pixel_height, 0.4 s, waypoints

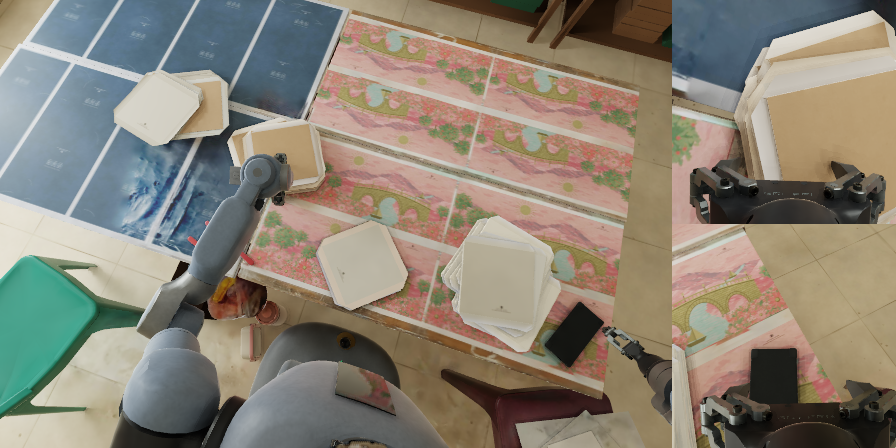R 687 868 -35, 30 91 30, 71 0 -70, 102. L -145 966 424, 2 93 38, 5 -38 93, 99. Camera 994, 1 96 29, 100 -1 0

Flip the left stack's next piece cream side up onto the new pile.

R622344126500500500501 L285189023499500500501
